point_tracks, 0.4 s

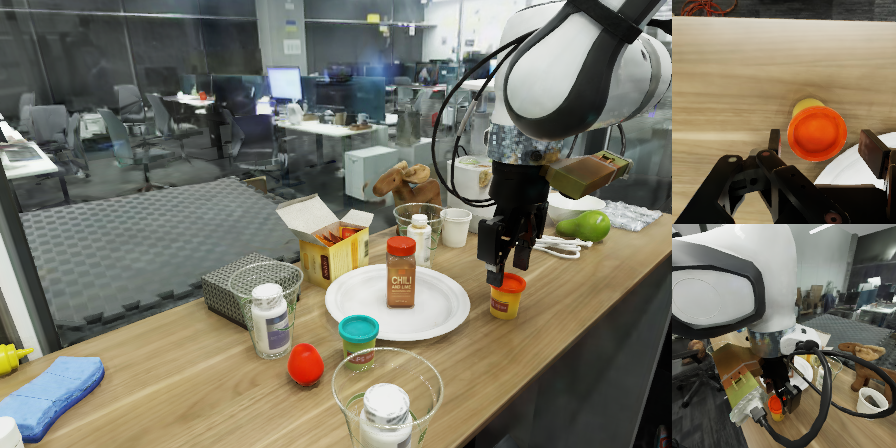R 249 71 614, 4 93 36, -76 26 -59, 64. Camera 368, -4 -93 -37
0: (517.5, 193.9, 0.570)
1: (522.6, 263.9, 0.639)
2: (492.3, 283.1, 0.590)

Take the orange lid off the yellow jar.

0: (516.6, 201.2, 0.574)
1: (521.8, 269.9, 0.642)
2: (491.7, 289.7, 0.593)
